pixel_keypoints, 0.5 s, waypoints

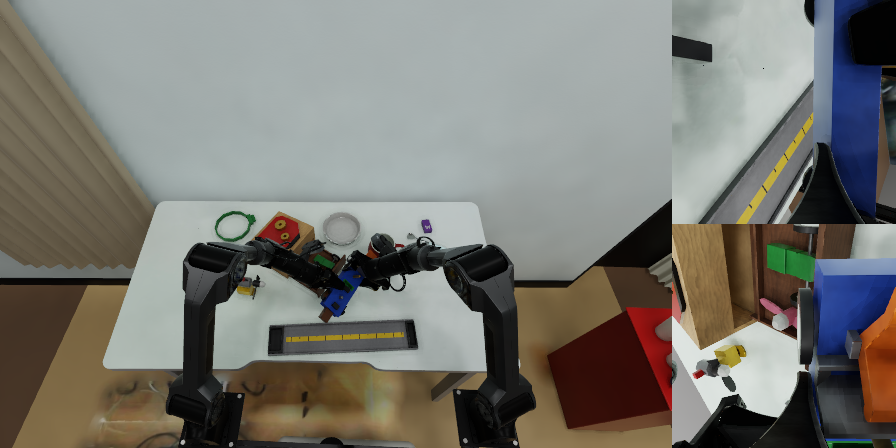R 53 146 1040, -62 27 73, 66 69 30, 60. L -1 169 1000, 81 43 40, 51 -18 -84, 41. Camera 1065, -1 -57 -82

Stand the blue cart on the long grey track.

R549562498515568506524581493 L454560475496586483482585488
